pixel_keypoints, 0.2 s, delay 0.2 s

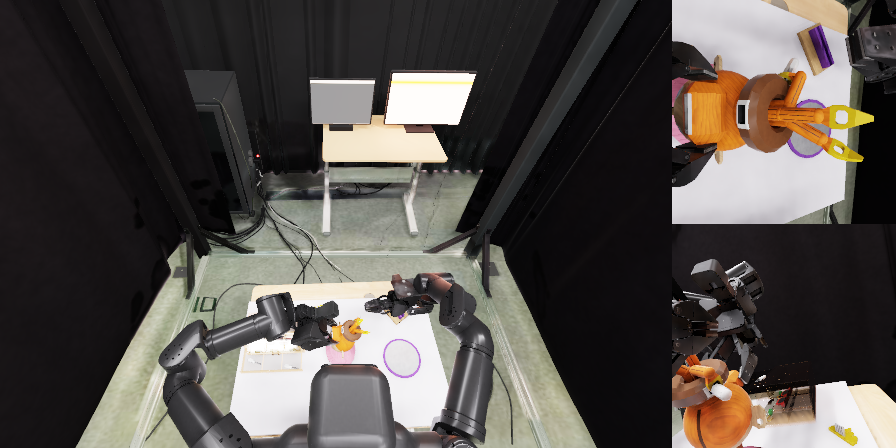R 119 304 1061, -99 11 -11, 3 82 57, 0. L -6 407 1067, 62 51 59, 7 72 -69, 58. Camera 1211, 2 -68 -73

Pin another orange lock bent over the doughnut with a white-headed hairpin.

R563616500 L477648501499683496498644506
